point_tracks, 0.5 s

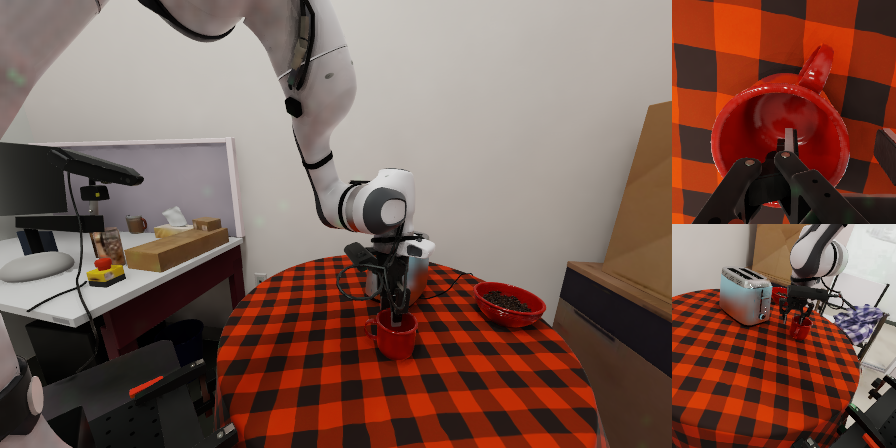R 132 221 580, 1 98 18, -16 -18 97, 60. Camera 422, -1 -97 -25
0: (391.9, 268.0, 0.558)
1: (396.8, 324.5, 0.541)
2: (384.1, 306.4, 0.619)

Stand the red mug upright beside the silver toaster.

0: (391.5, 268.6, 0.558)
1: (393.0, 320.1, 0.560)
2: (386.7, 311.0, 0.599)
